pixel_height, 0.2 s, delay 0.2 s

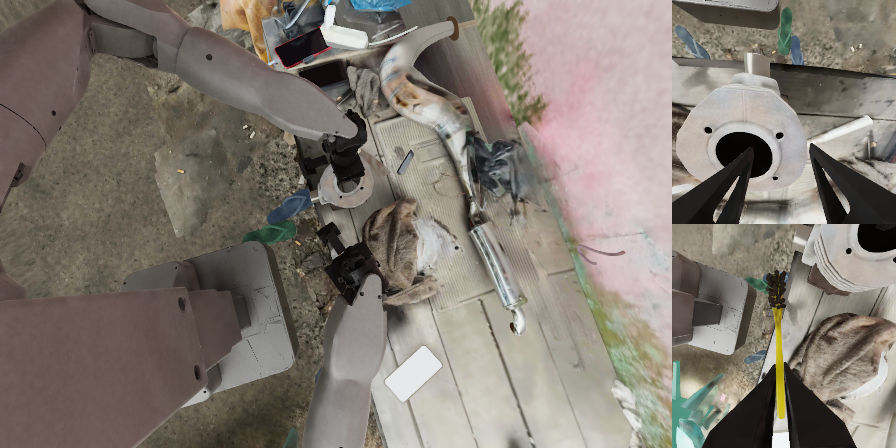R 24 812 32, -15 97 18, 81 2 58, 9. L 18 853 275, -2 100 -2, -37 1 93, 65. Camera 965, 0 99 15, 100 0 0

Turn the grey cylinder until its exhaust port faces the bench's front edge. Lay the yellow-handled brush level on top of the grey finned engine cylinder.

R347251156500502498491 L335144183489468497501
